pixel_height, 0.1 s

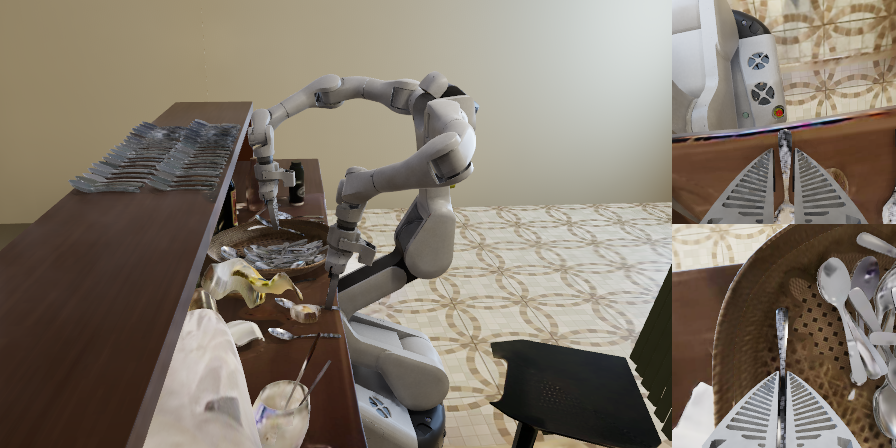R -220 748 2029, 11 99 0, -5 0 -100, 7. L -20 795 1518, -20 98 2, -6 0 -100, 24. Camera 814, 0 34 94, 100 0 0

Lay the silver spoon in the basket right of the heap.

R276228058500500500494 L322299032500500506502
